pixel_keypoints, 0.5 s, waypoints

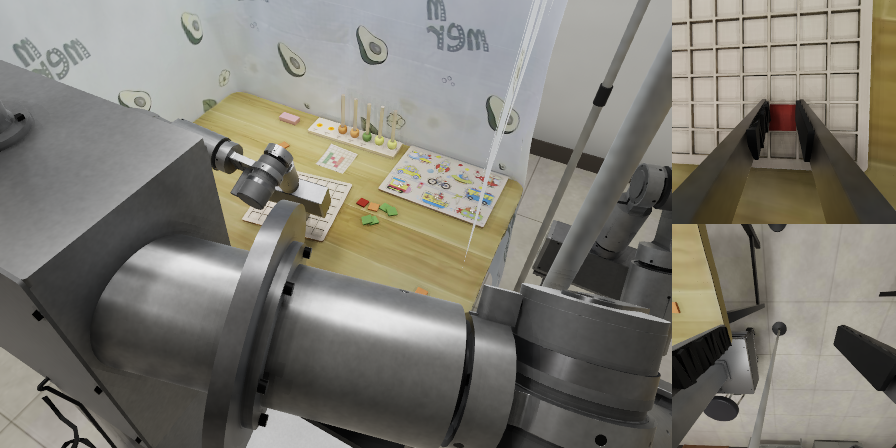R 411 146 865, 1 66 75, 87 37 -34, 96. L -88 -27 1224, 8 36 93, 94 30 -19, 23. Camera 890, -1 -69 -72

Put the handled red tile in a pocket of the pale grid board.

L459454501472486502460480500
